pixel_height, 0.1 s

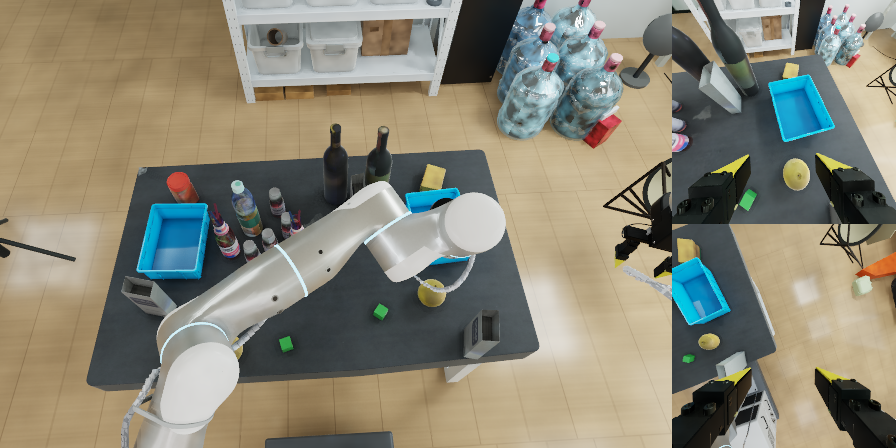R 602 798 361, 0 100 0, 95 0 -30, 69. L 238 947 490, 5 90 43, 99 0 -11, 67. Camera 1204, 0 87 50, 100 0 0

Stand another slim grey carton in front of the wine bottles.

R637266406500500500501 L455268247496506501501
